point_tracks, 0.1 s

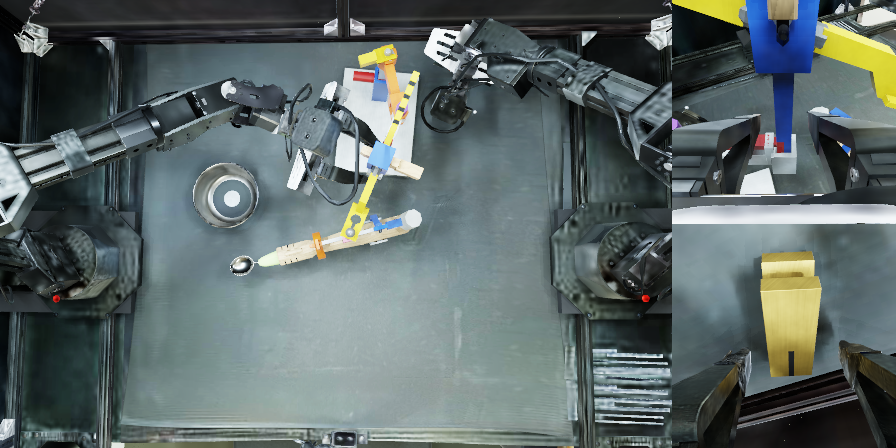R 238 -295 853, 14 -16 98, -91 -41 6, 53. L 56 -84 657, 88 34 34, -38 93 4, 35. Camera 855, -2 -8 -100
0: (475.0, 51.4, 0.736)
1: (483.0, 72.1, 0.851)
2: (446.5, 56.9, 0.855)
10: (298.8, 130.2, 0.617)
11: (367.7, 182.7, 0.658)
12: (382.3, 146.9, 0.656)

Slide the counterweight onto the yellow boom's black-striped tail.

0: (475.9, 52.9, 0.737)
1: (484.1, 73.7, 0.852)
2: (447.4, 58.2, 0.857)
10: (299.0, 131.2, 0.616)
11: (367.9, 184.0, 0.657)
12: (382.7, 148.0, 0.655)
